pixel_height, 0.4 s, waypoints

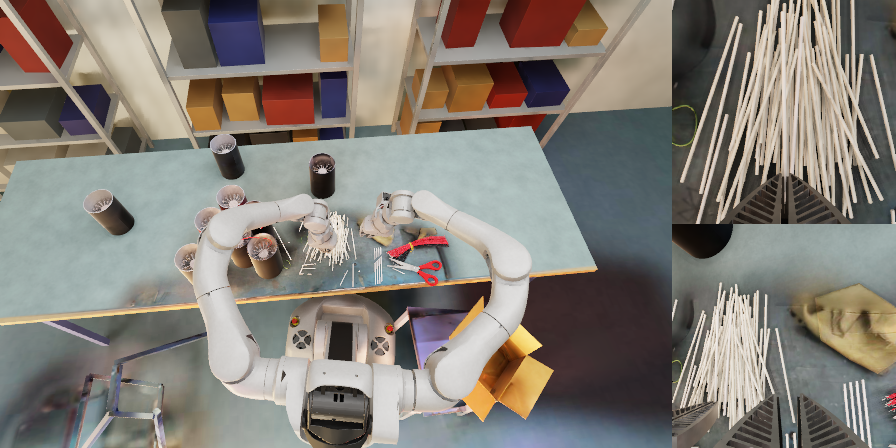R 119 1228 646, -23 94 23, 96 26 -7, 15. L -25 1330 628, 8 99 10, 99 -7 -9, 2. Camera 1364, 1 87 49, 100 -1 0

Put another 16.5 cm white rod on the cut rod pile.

R365234136500500500502 L327250029501499499498
